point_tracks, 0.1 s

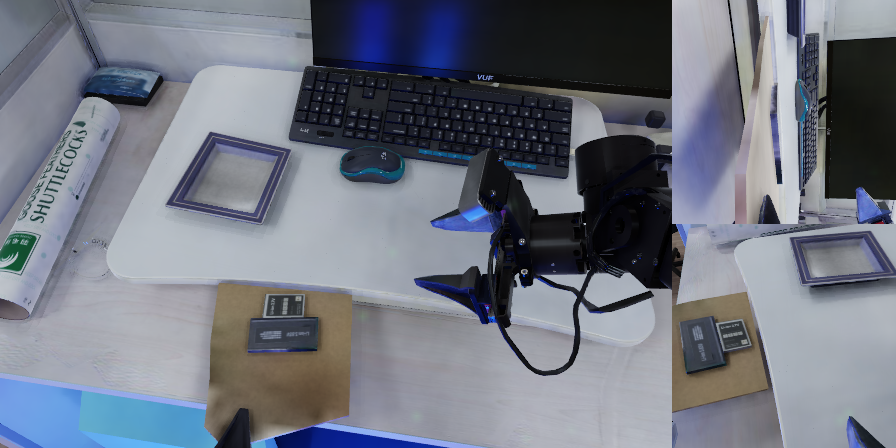R 105 29 529, -85 8 52, 32 -71 62, 80. L -97 207 522, 13 -70 71, 1 -71 -70, 4. Camera 559, 0 -60 -80
0: (557.5, 245.7, 0.467)
1: (425.3, 289.1, 0.498)
2: (443.7, 218.5, 0.560)
10: (208.0, 555.5, 0.437)
11: (241.9, 416.7, 0.514)
12: (244.5, 426.5, 0.530)

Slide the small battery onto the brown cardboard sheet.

0: (579.6, 250.0, 0.456)
1: (442.2, 291.4, 0.488)
2: (459.9, 218.0, 0.548)
10: (208.0, 555.5, 0.437)
11: (242.0, 417.4, 0.515)
12: (244.2, 425.7, 0.529)
